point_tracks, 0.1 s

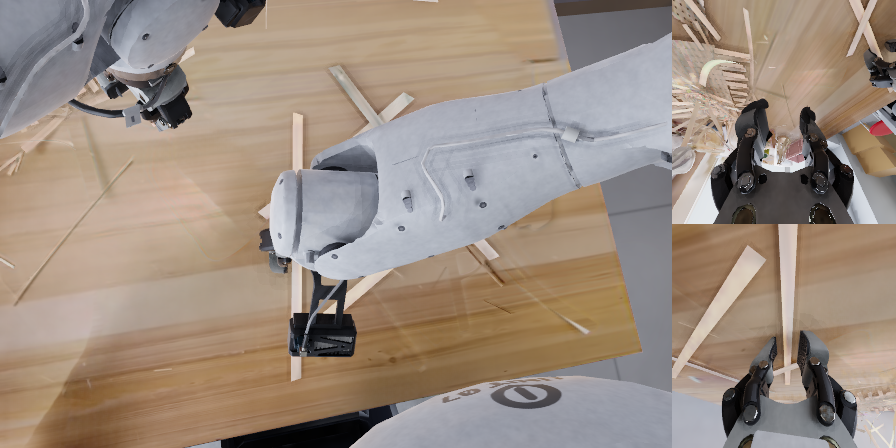R -44 30 858, -18 17 97, -98 -3 -17, 28. L -178 -119 710, -17 17 97, 66 76 -1, 40. Camera 857, 18 -17 -97
0: (313.2, 234.1, 0.741)
1: (318.6, 250.4, 0.862)
2: (277.5, 249.6, 0.854)
10: (141.3, 52.5, 0.594)
11: (171.9, 124.8, 0.710)
12: (131.2, 77.9, 0.711)

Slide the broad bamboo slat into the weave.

0: (312.2, 233.8, 0.741)
1: (305.7, 249.9, 0.859)
2: (288.6, 249.5, 0.855)
10: (141.3, 52.6, 0.594)
11: (171.8, 125.1, 0.710)
12: (130.9, 77.6, 0.711)
